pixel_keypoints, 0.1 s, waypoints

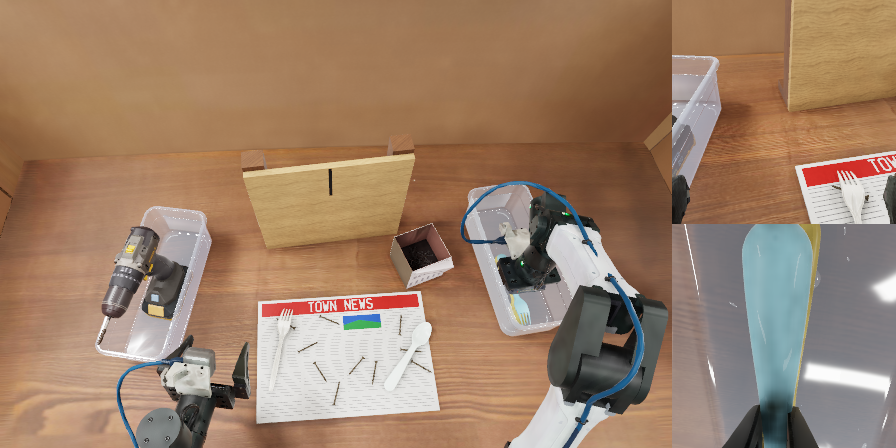R 370 130 934, 1 50 87, 99 -14 6, 11. L -202 209 769, 14 -73 67, 99 10 -9, 95. Camera 933, -1 -47 -88

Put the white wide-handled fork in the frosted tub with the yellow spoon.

R703557498676594499685592499 L357790500
